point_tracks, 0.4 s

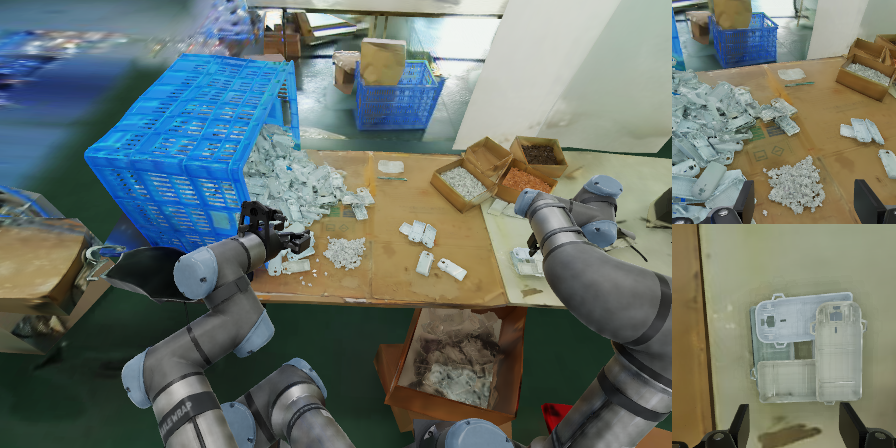R 675 99 1060, -3 63 78, 100 9 -4, 64. L -101 14 792, 41 -22 89, 90 26 -35, 71. Camera 982, 2 -63 -78
0: (562.1, 231.9, 0.967)
1: (528.3, 253.1, 1.062)
2: (554.3, 255.4, 1.059)
10: (265.4, 243.0, 0.686)
11: (310.9, 234.8, 0.776)
12: (279.4, 224.8, 0.808)

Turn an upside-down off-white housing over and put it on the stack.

0: (512.6, 227.4, 0.956)
1: (482.8, 247.6, 1.055)
2: (509.6, 253.0, 1.043)
10: (289.7, 259.9, 0.761)
11: (336.7, 247.2, 0.820)
12: (311.0, 230.8, 0.862)
